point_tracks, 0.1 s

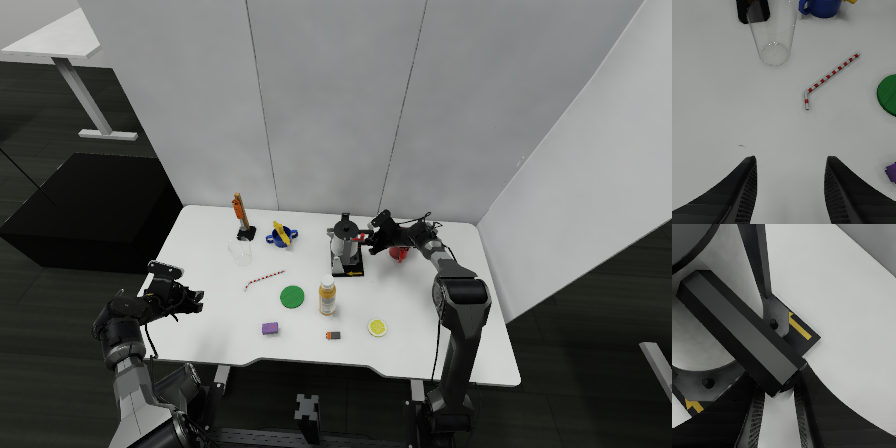R 117 50 1017, -56 8 82, 65 -57 50, 16. L -368 177 772, 16 1 99, 96 22 -16, 37. Camera 938, 3 -63 -77
0: (396.5, 237.3, 0.918)
1: (367.4, 242.0, 1.008)
2: (373.8, 235.7, 1.026)
10: (156.9, 305.0, 0.653)
11: (201.9, 296.0, 0.767)
12: (182.0, 290.3, 0.776)

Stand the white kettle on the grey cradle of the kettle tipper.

0: (396.8, 238.2, 0.923)
1: (369.2, 241.3, 1.017)
2: (372.8, 237.8, 1.027)
10: (156.8, 304.9, 0.653)
11: (201.9, 296.0, 0.767)
12: (181.9, 290.2, 0.776)
